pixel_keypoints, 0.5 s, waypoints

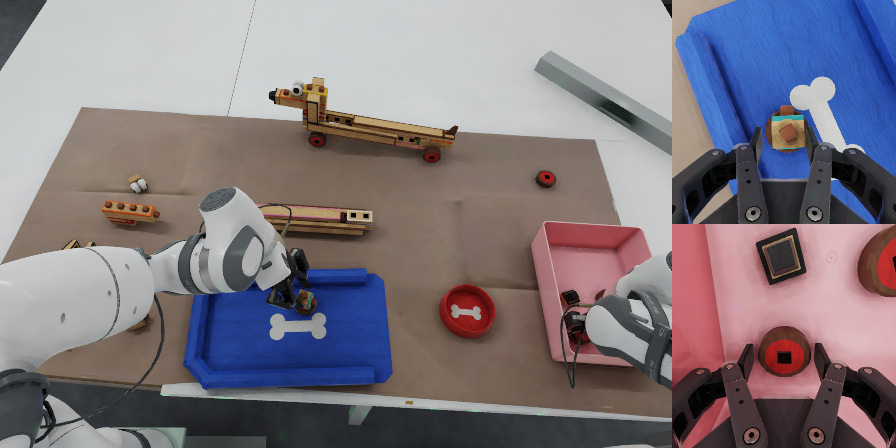R 561 247 974, -2 51 86, 100 4 0, 65. L -78 162 974, 37 60 71, -36 79 -49, 47. Camera 975, 2 -51 -86

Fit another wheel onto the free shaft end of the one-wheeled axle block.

R774634498724659499764661499 L427570530458633498471591501
